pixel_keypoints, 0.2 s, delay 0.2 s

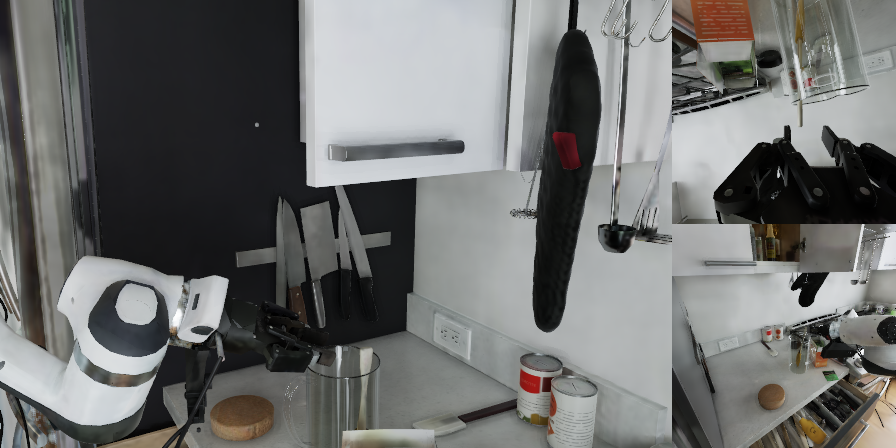R -18 176 833, 88 31 35, -22 -39 89, 45. Camera 590, 0 -98 -21

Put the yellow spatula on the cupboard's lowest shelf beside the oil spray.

R430667515511714520502679509
